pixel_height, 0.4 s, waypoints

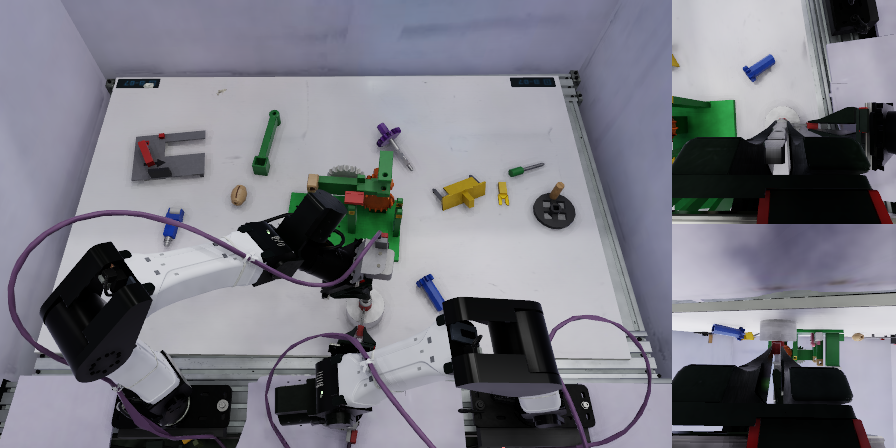R 22 906 270, 11 80 59, -98 -1 19, 11. L 37 850 334, 78 61 -13, -16 0 -99, 13. Camera 955, -2 88 48, 100 2 0

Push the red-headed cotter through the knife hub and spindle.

R360334049501500500489 L368291105500500500487
